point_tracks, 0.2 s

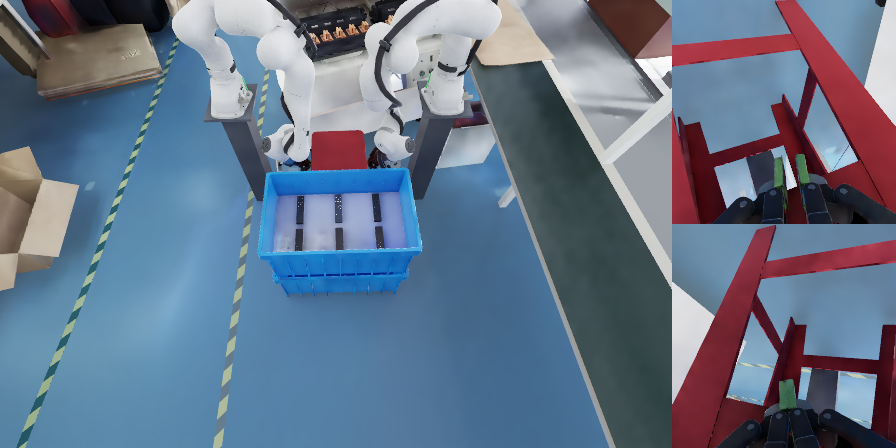R 168 -331 1650, -46 3 89, -18 97 -13, 0. L -139 -321 1651, 49 8 87, -21 -96 21, 13. Camera 1660, -2 -49 -87
0: (380.5, 157.0, 1.543)
1: (367.7, 160.4, 1.651)
2: (367.0, 163.9, 1.648)
10: (296.5, 158.3, 1.547)
11: (309.4, 161.3, 1.654)
12: (310.6, 167.0, 1.648)

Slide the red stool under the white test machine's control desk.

0: (379.4, 156.6, 1.542)
1: (366.4, 159.7, 1.649)
2: (365.8, 163.3, 1.646)
10: (297.3, 158.0, 1.546)
11: (310.4, 160.9, 1.653)
12: (311.6, 166.6, 1.646)
